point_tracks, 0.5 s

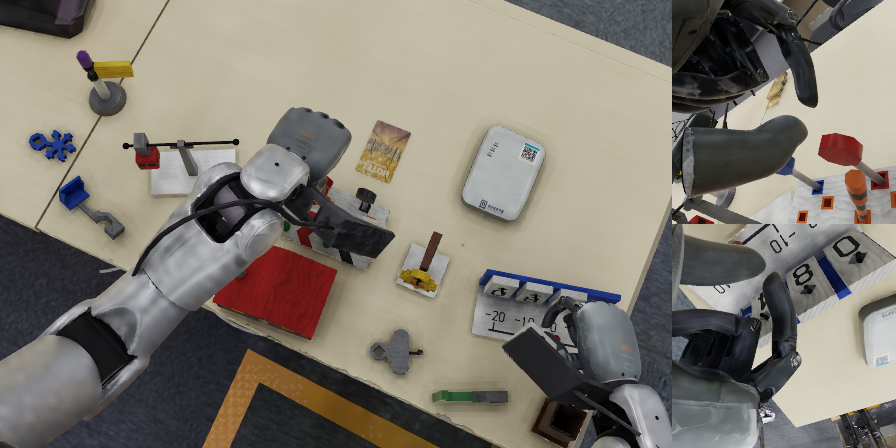R 263 129 1133, -53 14 84, -12 -99 9, 4, tips -32 155 33, -8 153 79, -19 121 31, -40 123 35, -59 115 34. L -12 -67 1157, -15 18 97, -52 82 -23, 14, tips 45 -121 82, 40 -144 117, 16 -111 61, -1 -116 67, -23 -112 66. Camera 1228, 0 -28 -96
0: (622.5, 322.7, 1.032)
1: (547.8, 336.6, 1.132)
2: (545.2, 317.3, 1.134)
3: (-0.032, 0.155, 0.033)
4: (-0.008, 0.153, 0.079)
5: (-0.019, 0.121, 0.031)
6: (-0.040, 0.123, 0.035)
7: (-0.059, 0.115, 0.034)
10: (341.1, 147.0, 1.041)
11: (319.7, 182.6, 1.154)
12: (333.7, 160.9, 1.161)
13: (0.045, -0.121, 0.082)
14: (0.040, -0.144, 0.117)
15: (0.016, -0.111, 0.061)
16: (-0.001, -0.116, 0.067)
17: (-0.023, -0.112, 0.066)

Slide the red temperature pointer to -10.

0: (608.1, 321.5, 1.040)
1: (562.7, 340.4, 1.152)
2: (558.7, 324.1, 1.156)
4: (-0.008, 0.153, 0.080)
10: (341.1, 146.9, 1.041)
11: (318.6, 184.2, 1.153)
12: (334.7, 159.3, 1.162)
